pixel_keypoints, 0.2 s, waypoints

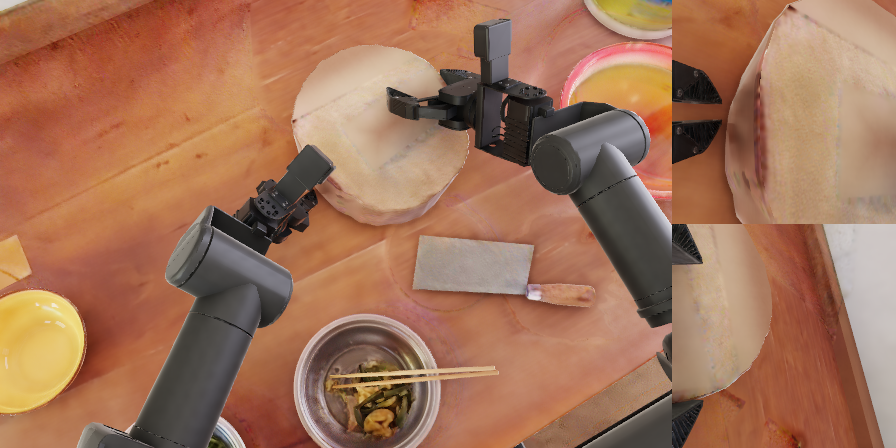R 122 -232 923, -55 -41 73, 83 -37 42, 107. L -54 -52 931, 25 -26 93, 72 69 0, 16. Camera 893, 0 -34 -94

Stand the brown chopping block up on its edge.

R626317501544306501601276500 L442478500474461500460442500
